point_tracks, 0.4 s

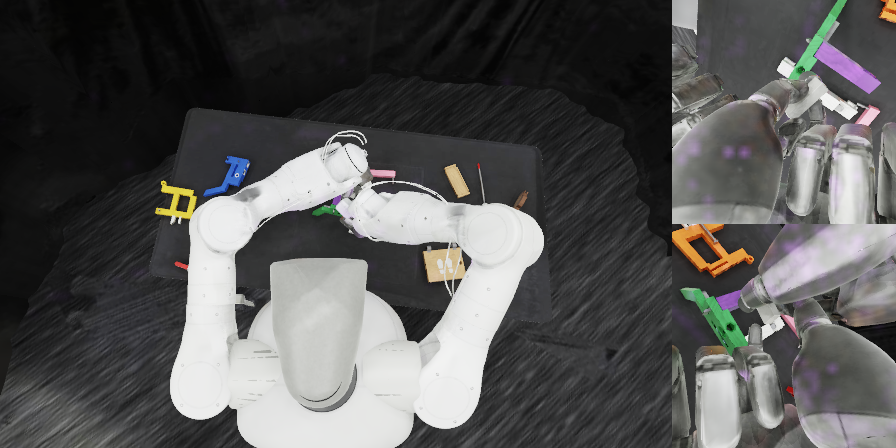R 47 -77 1173, -47 -57 67, -8 -73 -68, 35, tips -47 -73 199, -44 -117 200, -24 -78 98, -3 -82 92, 18 -87 80. L 33 -88 1187, -36 42 84, 52 -66 55, 9, tips -40 84 192, -41 100 192, -25 75 101, -5 78 96, 15 80 86. Camera 1288, -1 -30 -96
0: (375.6, 220.6, 1.092)
1: (353.4, 204.0, 1.192)
2: (352.3, 188.7, 1.154)
3: (-0.047, -0.073, 0.199)
4: (-0.044, -0.117, 0.200)
5: (-0.024, -0.078, 0.098)
6: (-0.003, -0.082, 0.092)
7: (0.018, -0.087, 0.080)
10: (365.0, 171.0, 1.087)
11: (350.1, 190.0, 1.195)
12: (345.0, 196.3, 1.179)
13: (-0.040, 0.084, 0.192)
14: (-0.041, 0.100, 0.192)
15: (-0.025, 0.075, 0.101)
16: (-0.005, 0.078, 0.096)
17: (0.015, 0.080, 0.086)

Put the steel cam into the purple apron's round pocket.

0: (378.4, 223.4, 1.084)
1: (355.9, 206.7, 1.185)
2: (354.8, 190.7, 1.146)
3: (-0.047, -0.074, 0.199)
4: (-0.044, -0.116, 0.199)
10: (365.0, 171.0, 1.087)
11: (349.3, 191.0, 1.193)
12: (345.8, 195.3, 1.182)
17: (0.015, 0.081, 0.086)
